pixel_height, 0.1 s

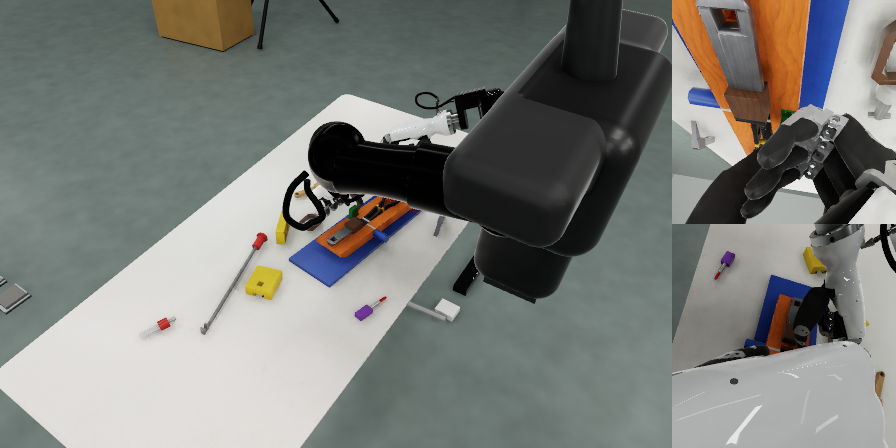R 116 674 970, -51 69 -50, -82 -24 51, 27, tips -36 122 221, -31 165 205, -40 120 158, -60 125 150, -80 130 142. L 40 776 975, 54 76 37, -71 17 68, 25, tips 36 125 222, 32 166 207, 41 123 159, 61 128 151, 82 134 144. Camera 841, 0 65 76, 100 0 0

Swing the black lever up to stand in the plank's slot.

R389171166500500500506t500501500i500499500 L350201080500500500506t500501500
